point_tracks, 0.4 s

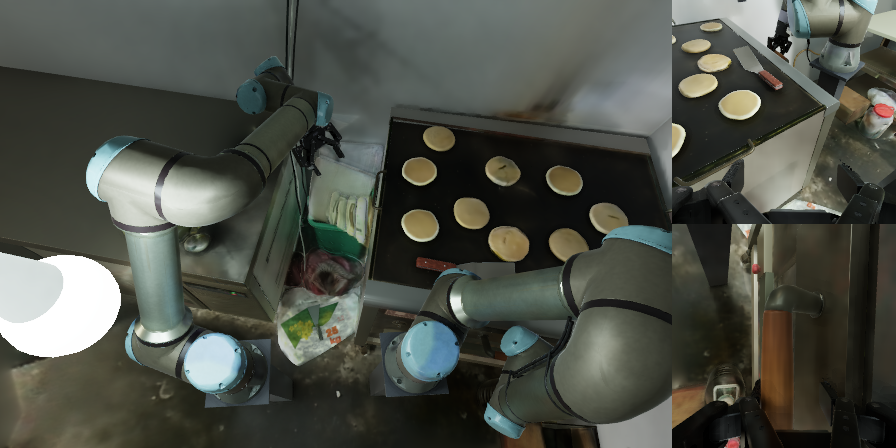R 535 380 1051, 6 14 99, 16 -98 13, 55. L -15 -168 1042, 53 78 35, -71 63 -33, 87. Camera 1178, 0 -47 -88
0: (538.7, 363.3, 0.932)
1: (517.1, 366.3, 1.046)
2: (519.6, 340.3, 1.055)
10: (308.0, 130.8, 1.001)
11: (317.5, 177.2, 1.025)
12: (343.6, 156.1, 1.060)

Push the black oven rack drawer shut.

0: (538.6, 361.3, 0.934)
1: (517.1, 364.4, 1.048)
2: (519.5, 338.7, 1.057)
10: (307.9, 130.8, 1.001)
11: (317.4, 177.2, 1.025)
12: (343.7, 156.0, 1.060)
